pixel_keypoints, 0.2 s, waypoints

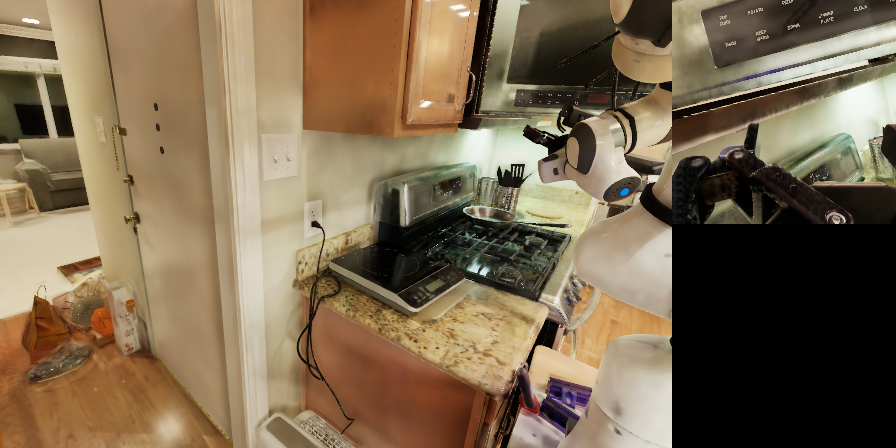R 584 -262 951, 0 -56 83, 95 25 17, 88. Camera 533, 3 -94 -33

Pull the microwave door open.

R724389505684356504717375505
